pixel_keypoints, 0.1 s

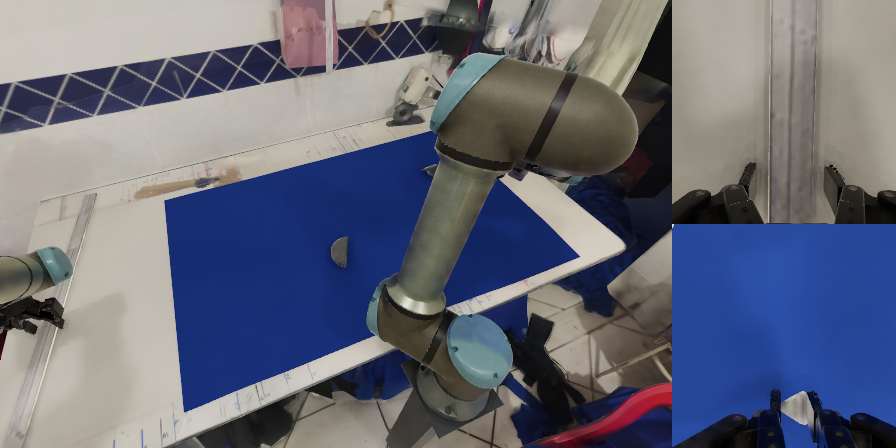R 454 -78 1068, 1 66 75, -67 56 -48, 23. L -733 259 856, 1 65 76, -96 21 -16, 58. Camera 821, -1 -66 -75

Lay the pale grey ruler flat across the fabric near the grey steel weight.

R655419500644461495641465505 L179619504195659503232646504
